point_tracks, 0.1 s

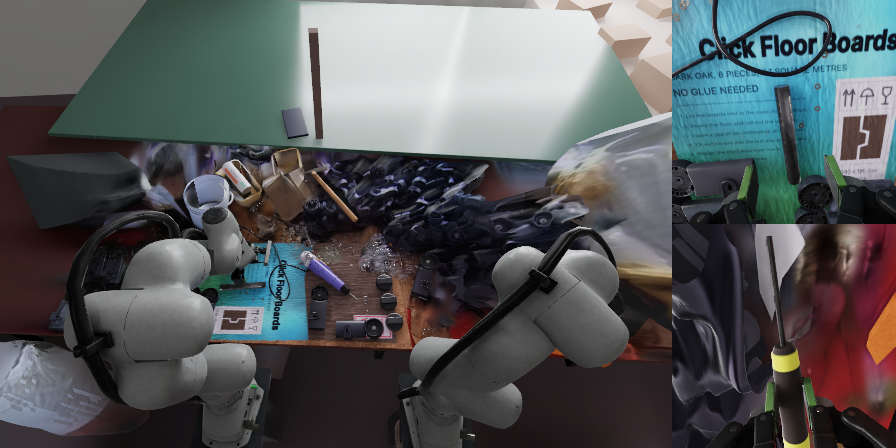R 666 286 1209, -2 28 96, 11 96 -27, 26. L -319 165 1252, 0 55 83, 6 83 -55, 65. Camera 1260, -1 -55 -83
0: (558.0, 308.0, 1.094)
1: (534.3, 302.9, 1.216)
2: (538.0, 317.1, 1.203)
10: (235.2, 255.2, 1.152)
11: (242.4, 283.3, 1.228)
12: (244.3, 261.0, 1.275)

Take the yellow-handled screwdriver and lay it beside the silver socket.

0: (566.7, 301.3, 1.051)
1: (540.3, 300.1, 1.169)
2: (542.2, 306.5, 1.164)
10: (235.1, 255.3, 1.151)
11: (242.4, 283.2, 1.228)
12: (244.3, 261.1, 1.275)
